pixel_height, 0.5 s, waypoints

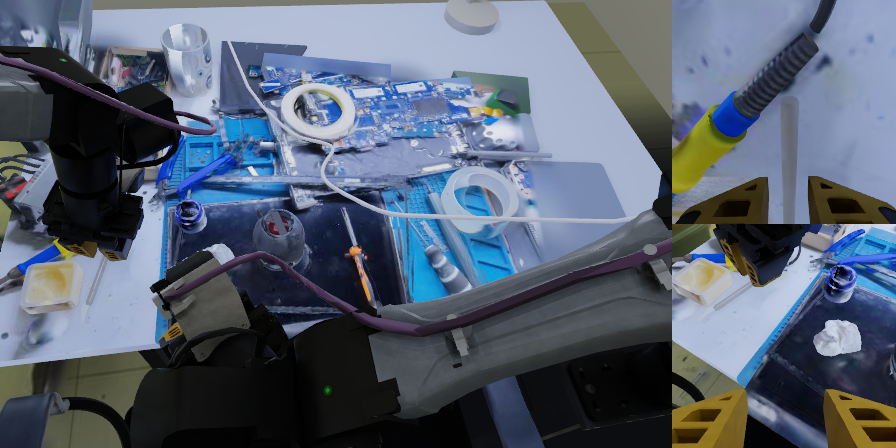R -98 468 181, -53 54 65, 77 -2 64, 34. L -251 548 300, -17 98 -10, 98 17 -5, 15. Camera 572, 7 84 54, 100 -9 0

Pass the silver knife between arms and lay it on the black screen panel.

R201318104500500500499 L106253016500500500501
